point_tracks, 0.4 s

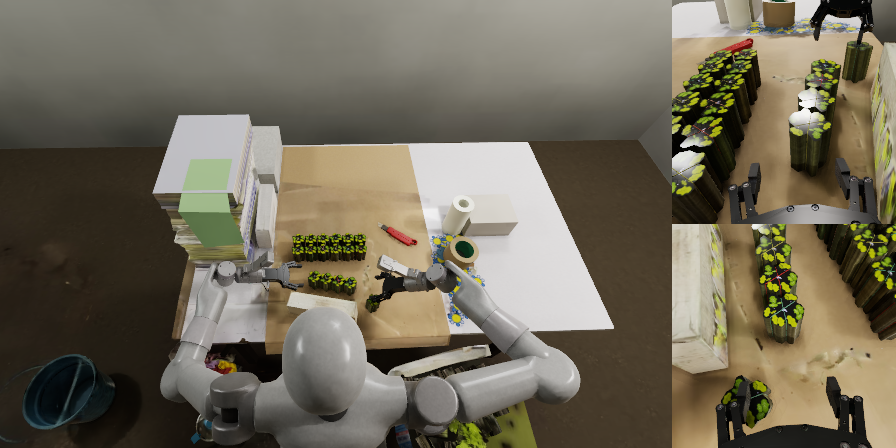R 142 221 1226, -68 22 69, 27 -80 53, 71. L -135 189 1283, 94 6 33, 14 82 -55, 71. Camera 1229, 0 -55 -83
0: (404.9, 283.7, 1.143)
1: (373.9, 299.2, 1.202)
2: (379.4, 275.9, 1.250)
10: (265.9, 275.2, 1.243)
11: (300.0, 287.0, 1.258)
12: (298.0, 264.7, 1.308)

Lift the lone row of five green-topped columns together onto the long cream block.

0: (405.1, 285.2, 1.138)
1: (373.9, 300.2, 1.198)
2: (379.8, 277.0, 1.246)
10: (266.6, 275.2, 1.244)
11: (300.6, 287.2, 1.259)
12: (298.6, 264.8, 1.309)
